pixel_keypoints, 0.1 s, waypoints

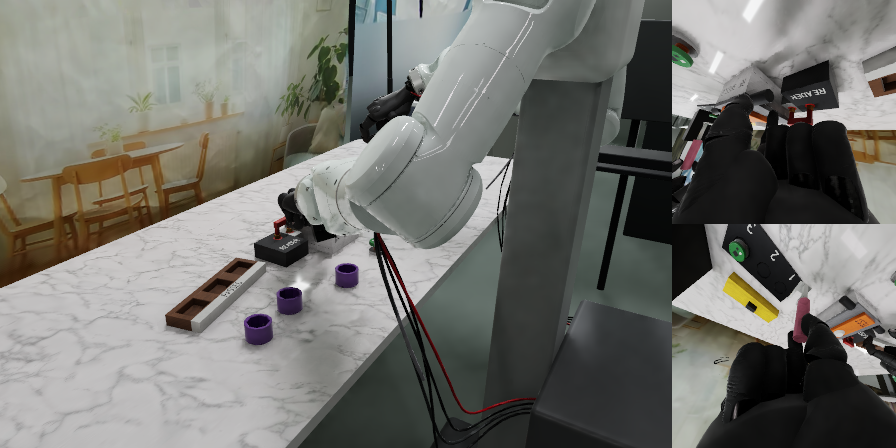R 96 -186 1236, -26 96 10, 82 28 -51, 16, tips 9 -122 197, 5 -152 195, -9 -122 125, 3 -126 100, 12 -121 79. L -36 3 1080, 37 49 79, -82 -22 53, 33, tips -24 120 219, -19 159 200, -22 125 120, -8 126 111, 4 126 102. Camera 496, -1 -92 -39

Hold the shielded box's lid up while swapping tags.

R555307500537381497544383503i500499500 L460468509477509505493515511t502503499i501498499
